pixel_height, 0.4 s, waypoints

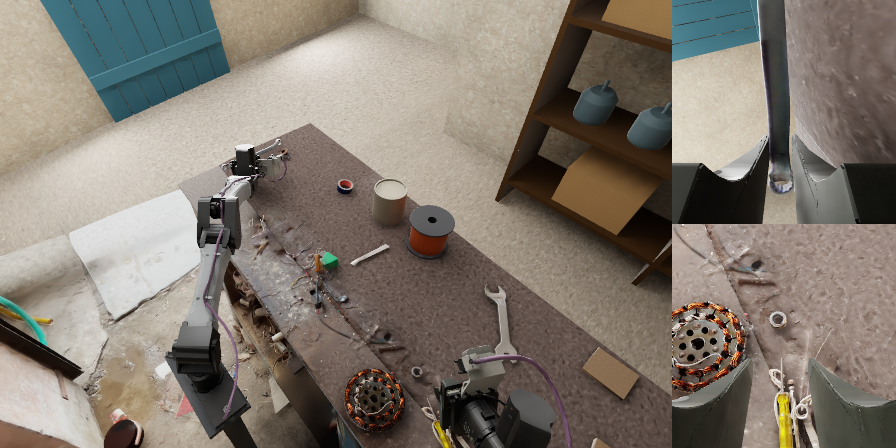R 207 706 266, -19 41 89, 98 0 21, 41. L -351 811 1082, -23 33 92, 14 94 -31, 16. Camera 845, 0 72 70, 100 0 0

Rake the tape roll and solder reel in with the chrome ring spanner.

R449388140500500500501 L236165031500499500484
